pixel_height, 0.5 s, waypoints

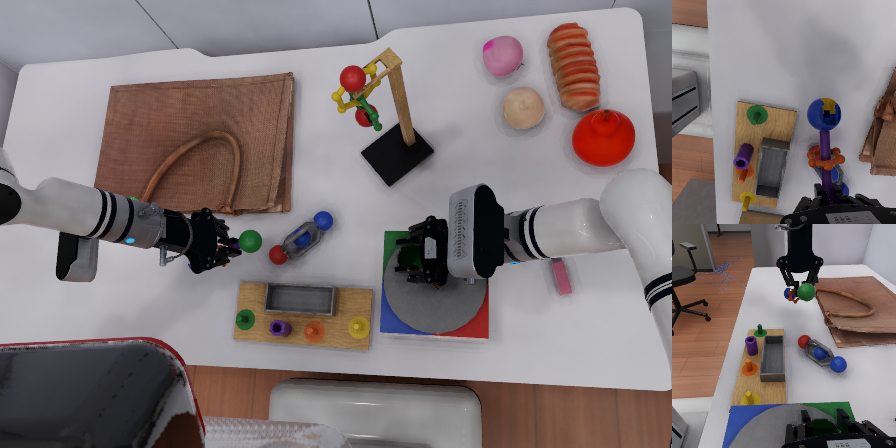R -64 731 150, -76 64 4, 6 0 100, 31. L -316 704 168, 42 91 -3, -12 8 99, 9. Camera 831, -21 94 26, 98 22 0

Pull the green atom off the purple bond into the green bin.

R407255100500500500501 L232248127509520499491
